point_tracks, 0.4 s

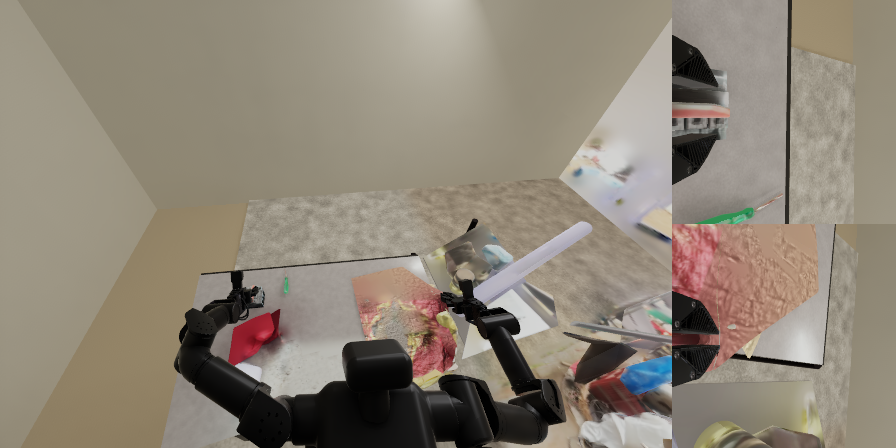R 529 351 1290, -18 -3 98, 97 -18 17, 9. L -433 331 1329, -6 0 100, 99 -8 6, 43. Camera 1276, -1 -71 -71
0: (459.5, 303.7, 1.172)
1: (441.1, 296.3, 1.287)
2: (446.5, 294.9, 1.292)
10: (243.5, 295.8, 1.210)
11: (256.7, 288.9, 1.331)
12: (244.1, 290.0, 1.328)

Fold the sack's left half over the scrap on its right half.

0: (460.2, 304.5, 1.180)
1: (442.8, 296.6, 1.296)
2: (446.5, 295.7, 1.300)
10: (243.6, 295.8, 1.210)
11: (256.8, 288.8, 1.331)
12: (244.1, 290.0, 1.327)
